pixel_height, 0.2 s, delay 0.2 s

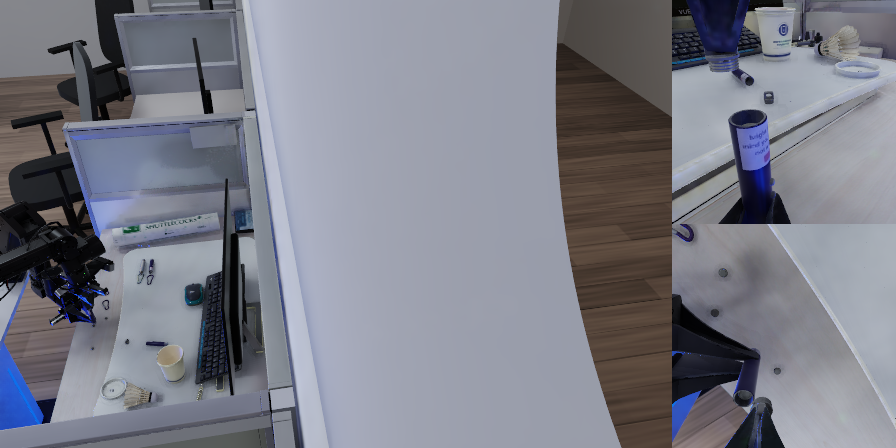R -722 1156 1153, 3 100 7, 90 0 -43, 3. L -741 1235 1158, 81 6 -58, -58 -1 -81, 12. Camera 1305, 0 60 80, 100 0 0

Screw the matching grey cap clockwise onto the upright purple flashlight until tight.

R086302150501501501497 L092319071500500500488
